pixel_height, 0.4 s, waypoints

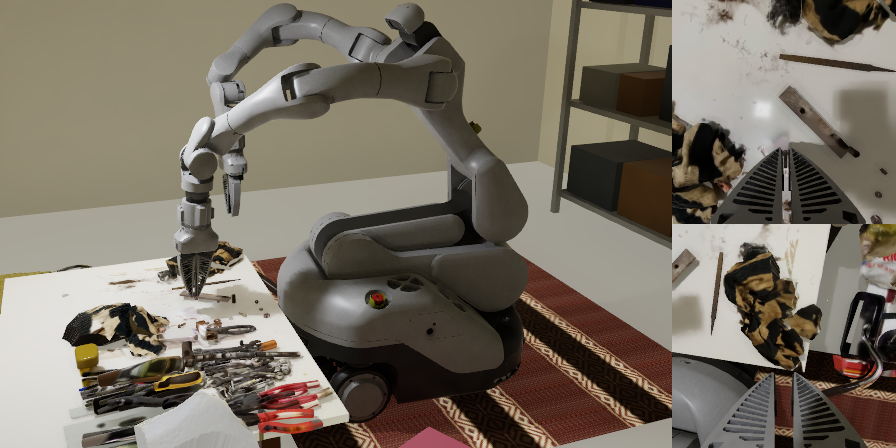R -297 701 2037, 0 100 0, -49 0 87, 21. L -351 789 1679, -10 100 1, 87 8 48, 7. Base. Camera 844, 0 34 94, 100 0 0

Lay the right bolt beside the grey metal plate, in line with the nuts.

R233210143500500500501 L238272062497551492493 B500500500
